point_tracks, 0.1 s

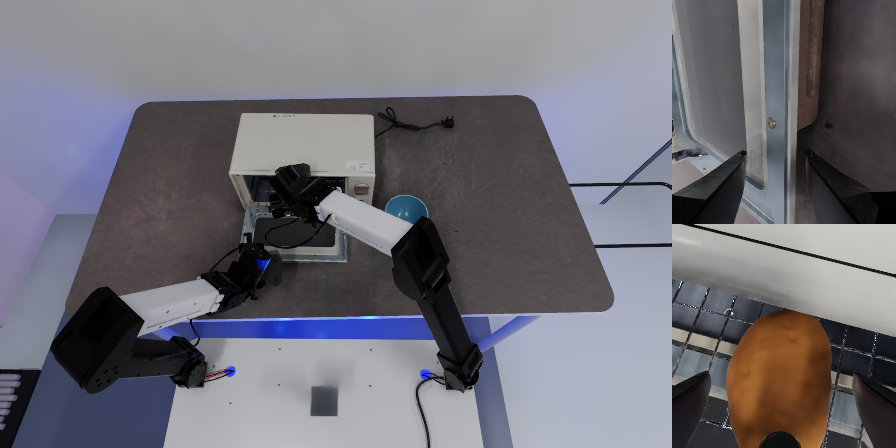R -86 -65 971, -11 -14 98, 98 -20 8, 87. L -206 83 969, 1 -28 96, -1 96 28, 38. Camera 917, -1 -50 -86
0: (304.4, 203.1, 0.852)
1: (283.1, 203.2, 0.966)
2: (323.1, 195.1, 0.975)
10: (246.0, 274.7, 0.854)
11: (257.9, 266.0, 0.977)
12: (256.7, 245.4, 0.961)

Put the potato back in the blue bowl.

0: (304.3, 202.9, 0.859)
1: (290.4, 201.8, 0.975)
2: (315.3, 196.8, 0.980)
10: (245.9, 274.7, 0.854)
11: (257.8, 266.1, 0.978)
12: (256.7, 245.3, 0.961)
